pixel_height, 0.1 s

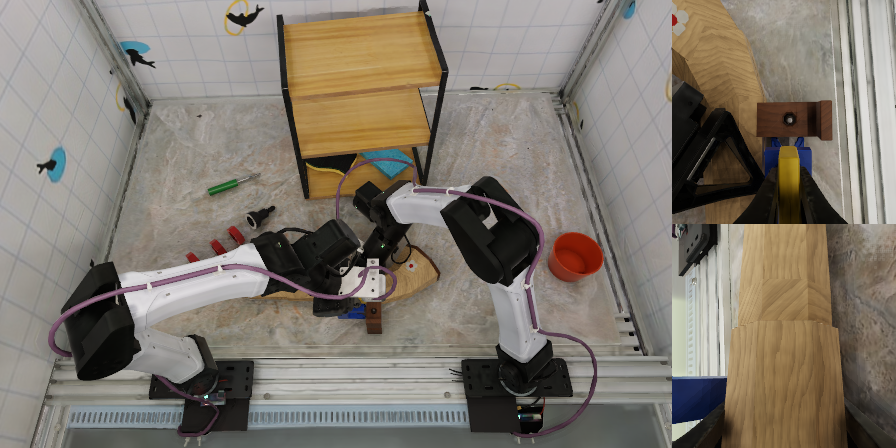R -7 914 358, -55 63 -55, 7 70 71, 53. L 4 829 304, 49 87 2, -5 5 -100, 11. Camera 951, -3 87 49, 100 4 0

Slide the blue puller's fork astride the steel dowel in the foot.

R349289037500500500488 L353301121497502500489
